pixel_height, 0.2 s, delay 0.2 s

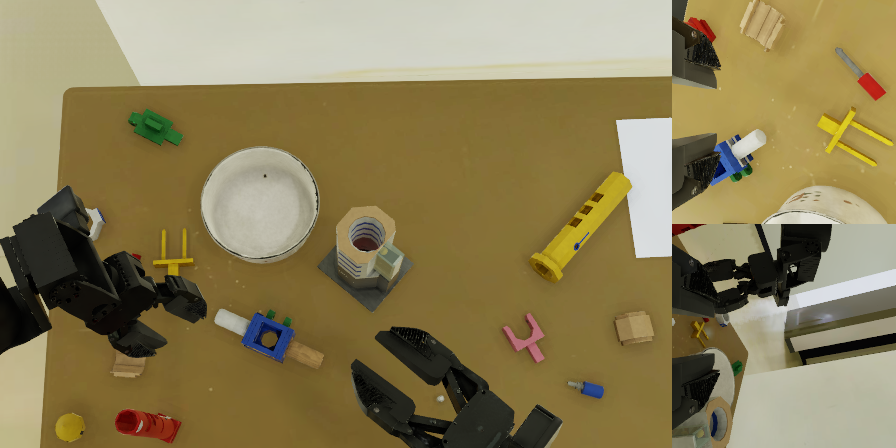R 41 923 109, -77 12 63, 64 19 74, 33. L -203 1060 157, 36 92 -16, 80 -21 56, 42. Camera 1156, 0 96 27, 100 0 0

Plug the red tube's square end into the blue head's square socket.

R373355233500500500501 L154337101511530487501
